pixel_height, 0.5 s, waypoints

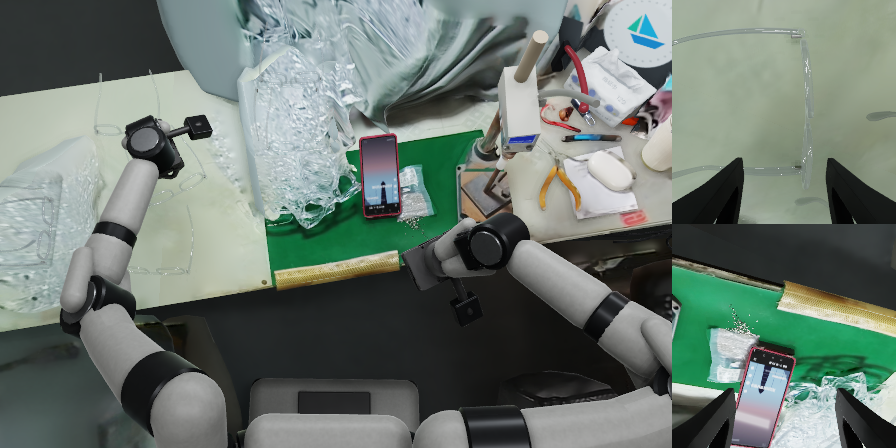R 149 1031 290, -11 97 23, -89 0 -45, 53. L -346 1149 523, -1 100 1, 45 2 -89, 44. Camera 1252, -1 94 33, 100 1 0

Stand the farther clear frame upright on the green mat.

R427261220500500500502 L169192033500500500501
